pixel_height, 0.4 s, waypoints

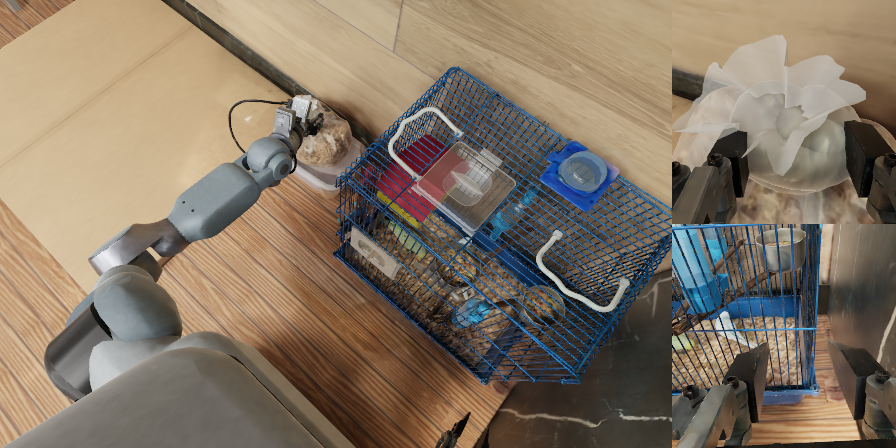R 265 837 -79, 60 42 68, 75 0 -66, 40. L -62 916 696, 28 50 82, 94 0 -33, 48. Camera 1197, 0 93 36, 100 0 0

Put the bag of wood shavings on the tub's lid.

R476425359500500500499 L321121254501503499463
